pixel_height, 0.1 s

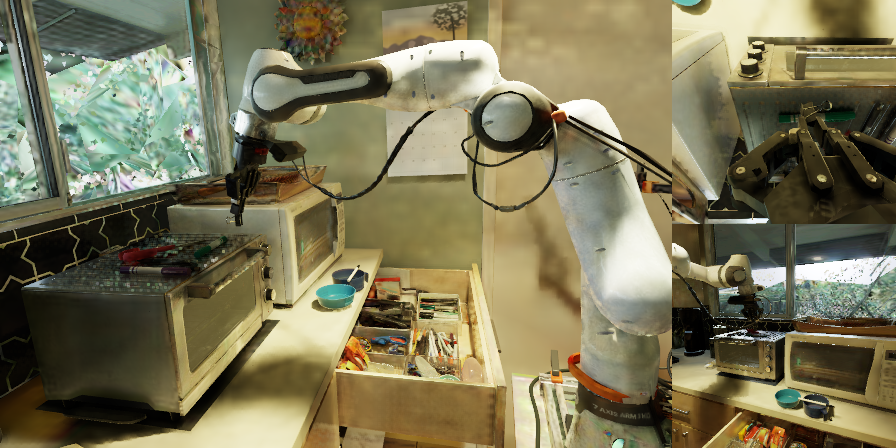R -233 161 918, -33 94 8, -24 0 -97, 16. Camera 503, -1 22 97, 100 5 0

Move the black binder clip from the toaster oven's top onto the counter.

R236211342500498500484
